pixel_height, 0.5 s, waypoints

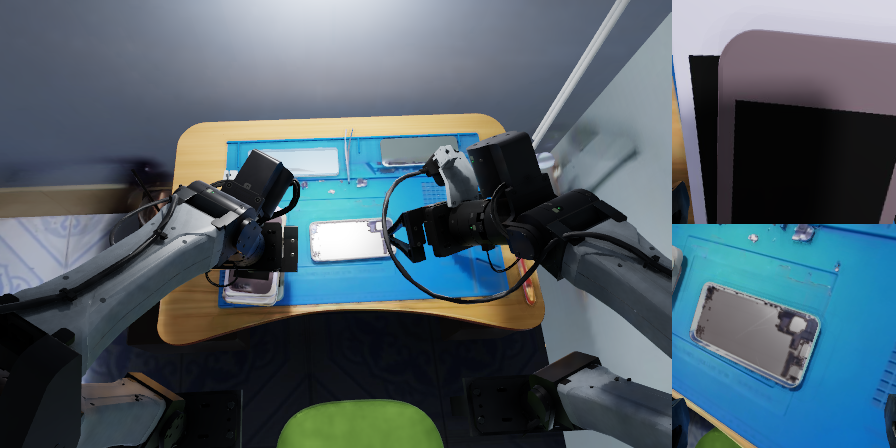R 130 640 248, -51 82 26, 83 39 40, 98. L -119 700 223, -2 99 16, 100 2 1, 98. Camera 737, 1 93 37, 100 -1 0

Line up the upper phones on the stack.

R419227097 L256256021503500498500
